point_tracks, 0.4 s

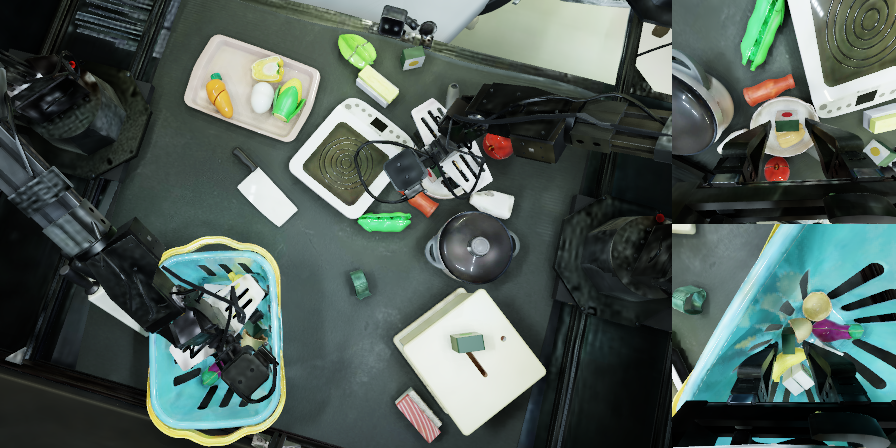R -141 163 685, 26 32 91, -73 69 -4, 36. L 167 -96 727, -8 19 98, -55 -83 11, 51. Camera 750, -1 -14 -99
0: (207.6, 316.3, 0.576)
1: (260.2, 313.9, 0.686)
2: (234.4, 338.3, 0.684)
10: (460.8, 139.7, 0.610)
11: (422.7, 150.1, 0.731)
12: (446.8, 183.9, 0.723)

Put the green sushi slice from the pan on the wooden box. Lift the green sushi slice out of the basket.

0: (209.9, 313.9, 0.586)
1: (260.3, 310.7, 0.697)
2: (235.5, 334.4, 0.695)
10: (461.2, 140.8, 0.611)
11: (427.8, 157.4, 0.731)
12: (442.9, 178.7, 0.726)
